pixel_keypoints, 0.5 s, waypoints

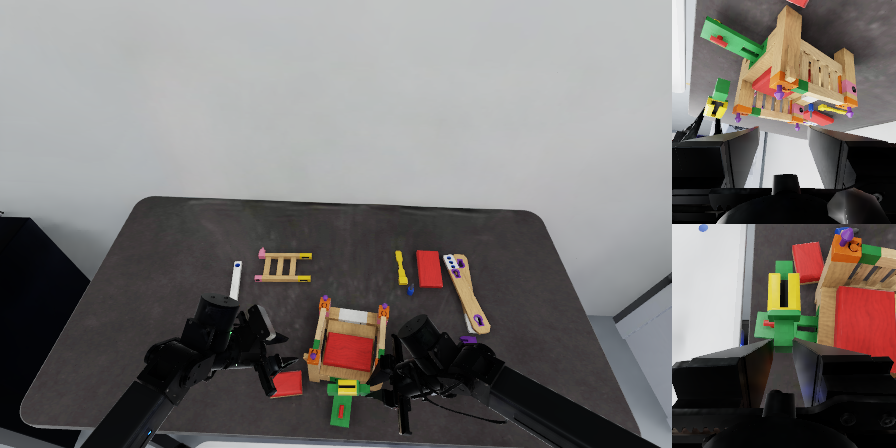R 66 326 696, -65 49 58, 3 -75 67, 16. L -94 246 689, 67 23 71, -46 -62 63, 42. Camera 886, 2 -66 -75

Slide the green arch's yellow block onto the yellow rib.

R613791558563805563562789546 L426693518451665539475694552
